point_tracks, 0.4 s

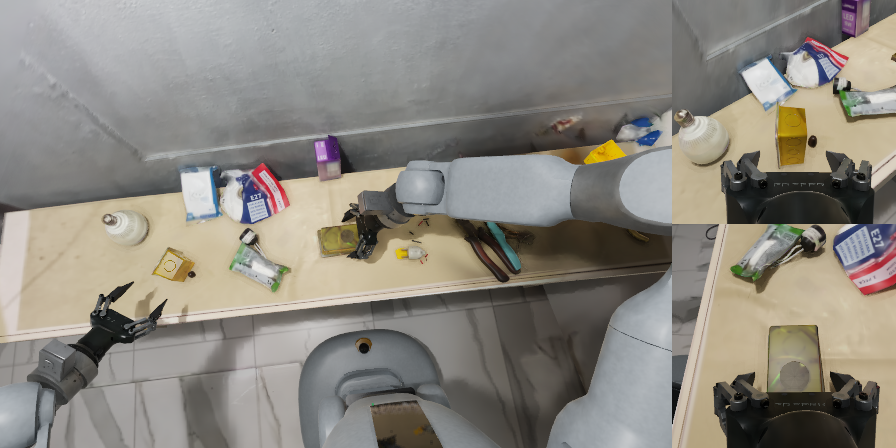R 22 38 894, -46 34 82, -13 -94 31, 89. L -407 148 787, 24 -50 83, 88 47 2, 81. Camera 906, -3 -26 -97
0: (371.3, 222.8, 0.796)
1: (348.0, 260.8, 0.877)
2: (342.0, 218.6, 0.911)
10: (106.2, 333.4, 0.687)
11: (169.4, 302.8, 0.789)
12: (128.0, 281.4, 0.786)

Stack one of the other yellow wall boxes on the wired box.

0: (371.4, 221.8, 0.791)
1: (348.0, 260.6, 0.872)
2: (341.9, 217.3, 0.907)
10: (108.4, 331.4, 0.693)
11: (170.9, 301.2, 0.794)
12: (129.7, 279.9, 0.791)
